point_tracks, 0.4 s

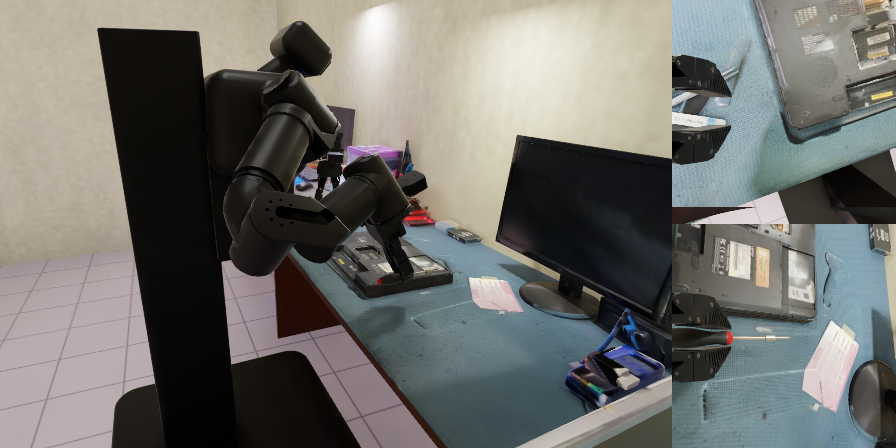R 155 114 994, 37 76 54, 40 39 -83, 21. L -29 -38 1447, -5 99 15, -100 -4 -7, 34. Camera 500, 0 -95 -32
0: (387.5, 234.8, 0.930)
1: (398.9, 269.5, 1.011)
2: (408.2, 278.2, 0.977)
10: (328.9, 176.7, 1.429)
11: (319.2, 212.4, 1.445)
12: (335.4, 213.0, 1.449)

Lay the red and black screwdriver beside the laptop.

0: (385.2, 241.2, 0.934)
1: (400.3, 279.9, 0.999)
2: (404.8, 283.8, 0.982)
10: (323.5, 180.6, 1.432)
11: (315.0, 215.7, 1.462)
12: (330.9, 216.1, 1.461)
